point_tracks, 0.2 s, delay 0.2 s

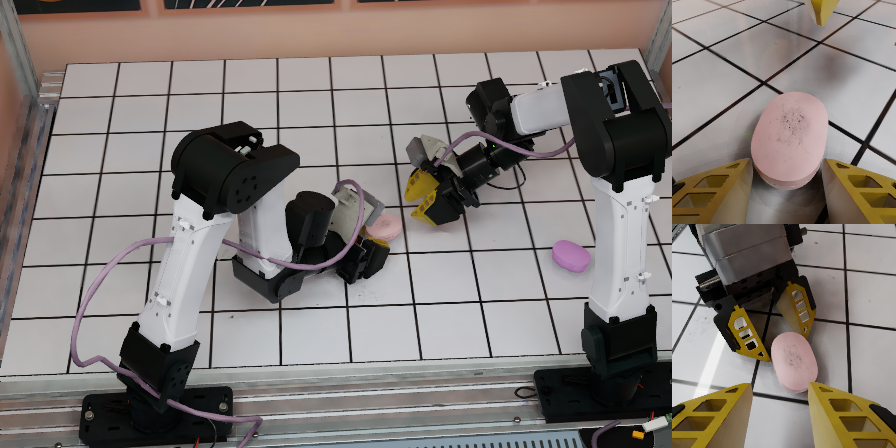R 122 -30 1446, -81 50 31, -21 -73 65, 35. L 54 23 1483, 66 -17 73, 69 54 -49, 38. Camera 1124, 0 -67 -74
0: (483.1, 163.0, 1.409)
1: (420.9, 217.3, 1.428)
2: (411.4, 191.2, 1.464)
10: (319.1, 253.6, 1.395)
11: (383.6, 248.8, 1.469)
12: (357.6, 228.6, 1.497)

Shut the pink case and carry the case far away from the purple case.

0: (484.8, 157.2, 1.401)
1: (421.7, 211.1, 1.423)
2: (412.4, 184.2, 1.458)
10: (318.2, 252.5, 1.396)
11: (380.8, 245.8, 1.472)
12: (358.2, 228.4, 1.496)
